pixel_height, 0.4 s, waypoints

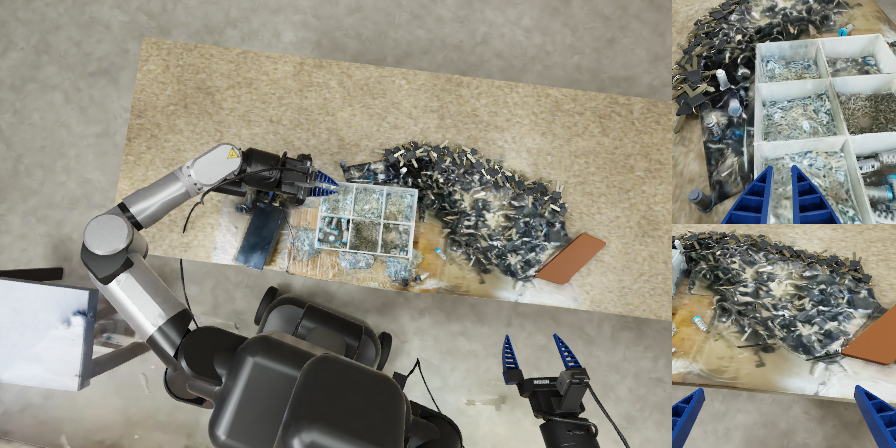R 428 861 -192, -3 57 82, 100 2 2, 102. L -11 946 163, 87 48 -14, -16 1 -99, 12. Camera 1034, 0 100 8, 100 0 0

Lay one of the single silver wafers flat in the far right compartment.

L328228092520536551499
